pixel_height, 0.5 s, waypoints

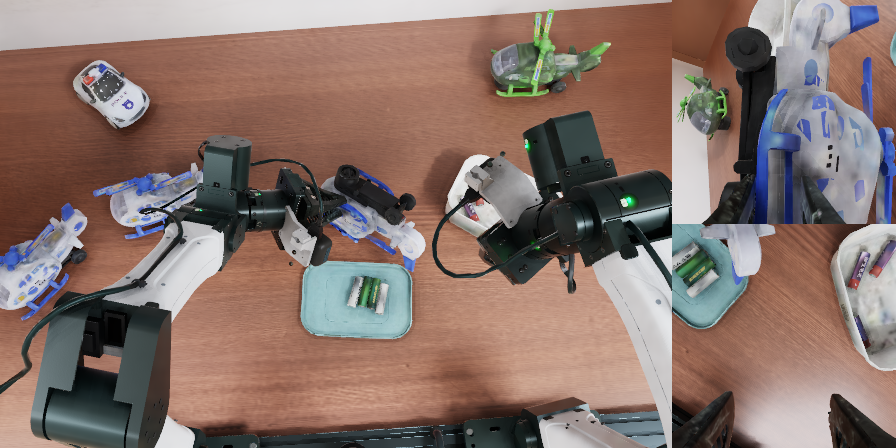R 206 670 203, -16 97 17, 77 2 64, 45. L -2 768 289, 88 43 20, -26 80 -53, 19. Camera 900, 0 95 32, 100 0 0

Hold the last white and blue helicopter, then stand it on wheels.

R503241244504498504501 L327186125467479519481
